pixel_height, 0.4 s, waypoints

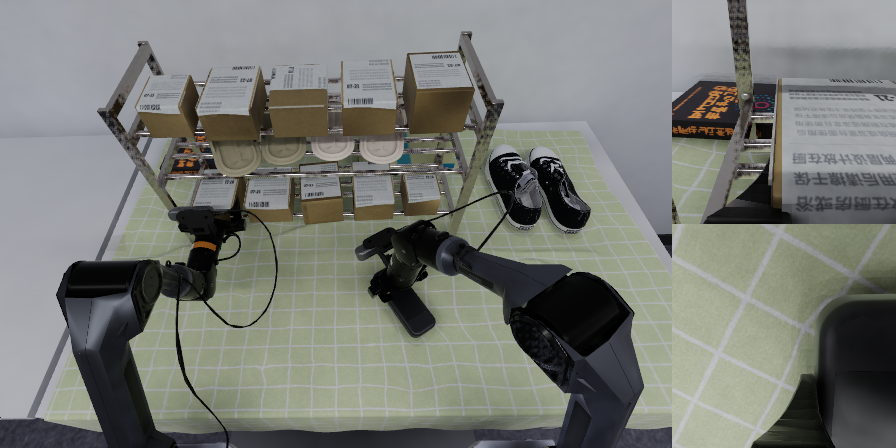R 104 724 339, -4 100 7, 86 0 51, 62. L -294 646 528, 0 6 100, 100 -1 1, 77. Camera 749, -3 82 58, 100 3 0

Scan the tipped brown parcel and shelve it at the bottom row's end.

R398294011493501496459 L219202102500500500481
